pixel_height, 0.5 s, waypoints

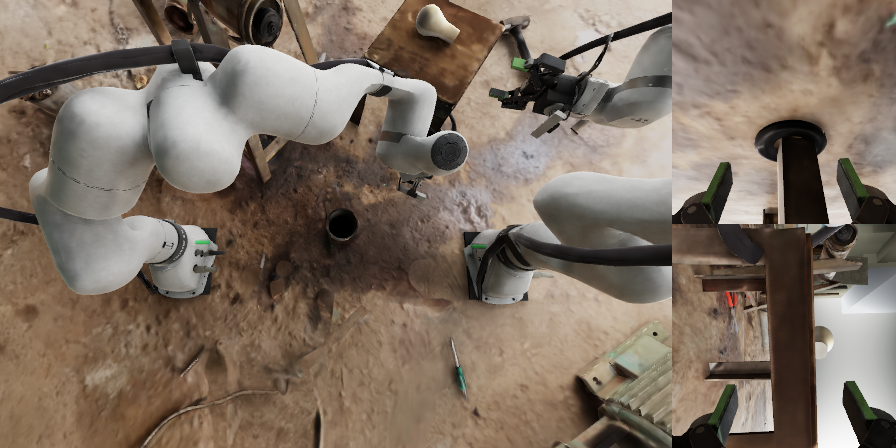R 404 565 487, -95 4 31, -4 -100 1, 91. L 260 760 359, 16 91 38, -92 0 38, 91. Camera 809, -1 98 20, 100 1 0

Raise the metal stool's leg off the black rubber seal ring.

R467069246500500501500 L419156017511500496500
